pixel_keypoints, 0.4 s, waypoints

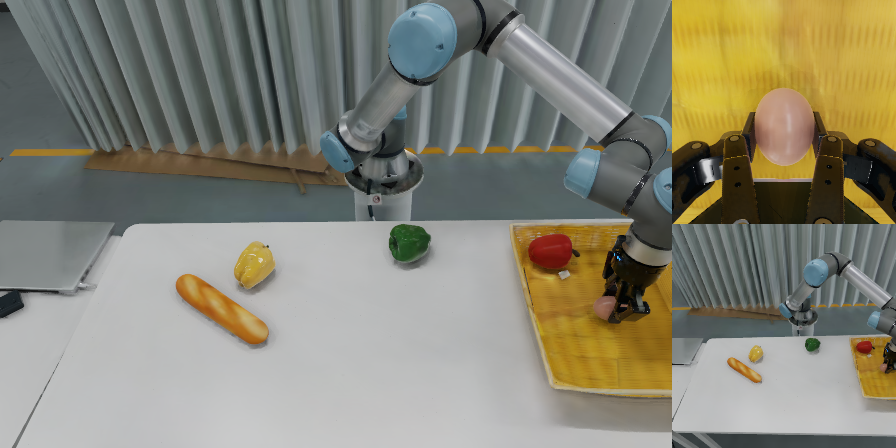R 527 161 905, 6 71 70, 10 -70 70, 44. Camera 824, -6 -71 -70

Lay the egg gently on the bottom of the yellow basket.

R795570508773637523769622492
